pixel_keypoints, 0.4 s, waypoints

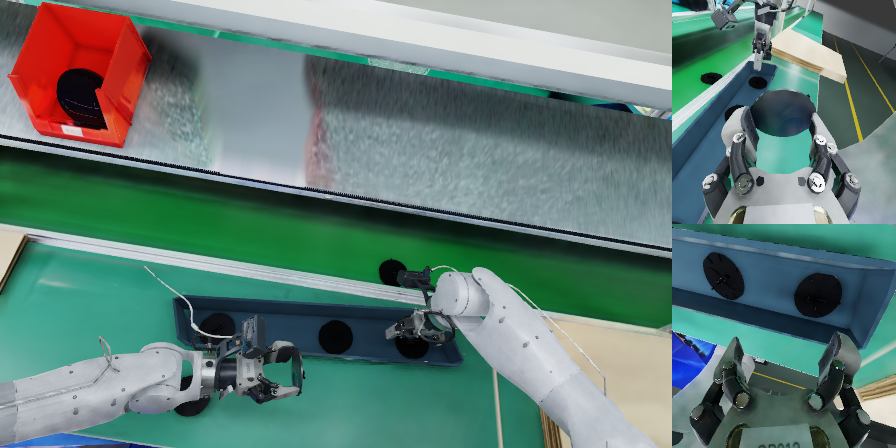R 166 255 930, -31 51 80, 95 8 31, 108. L -77 280 778, 95 6 30, 18 67 -72, 73. Camera 1016, 11 -53 -84

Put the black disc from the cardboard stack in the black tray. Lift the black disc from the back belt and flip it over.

R596648451533668434583674460 L398718514464744499461683487
